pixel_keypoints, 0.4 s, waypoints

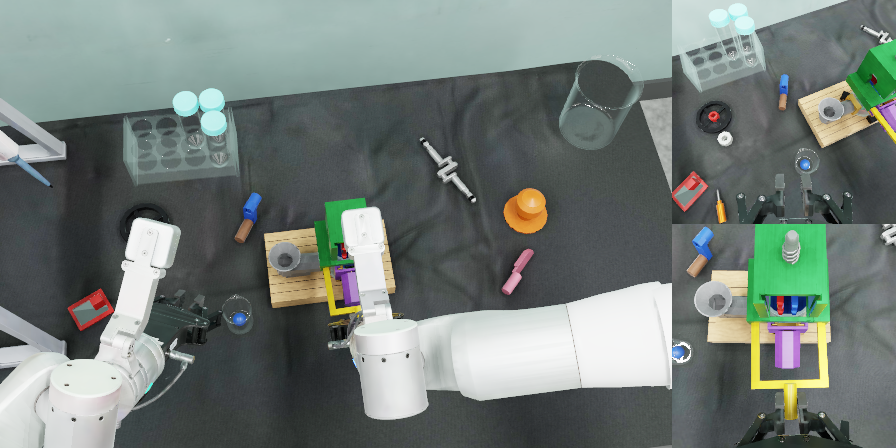R 32 120 1032, -7 -7 99, 99 -14 6, 12. L -172 92 968, 19 -30 93, 96 25 -12, 15. Camera 1083, 0 -44 -90

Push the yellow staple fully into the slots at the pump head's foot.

R535661506513634505534630505 L311688500365625500340614500
